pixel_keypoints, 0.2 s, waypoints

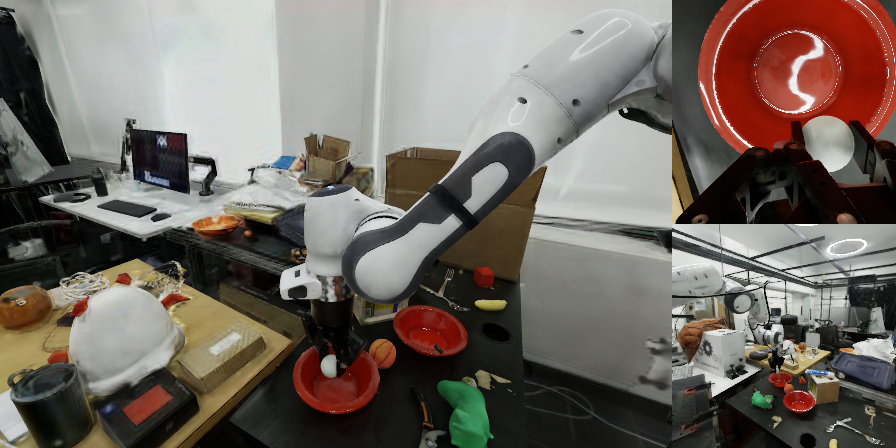R -7 269 582, 0 94 35, 78 22 -59, 39. Camera 563, 1 -93 -36

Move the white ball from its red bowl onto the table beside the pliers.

R510630467498693483521726459
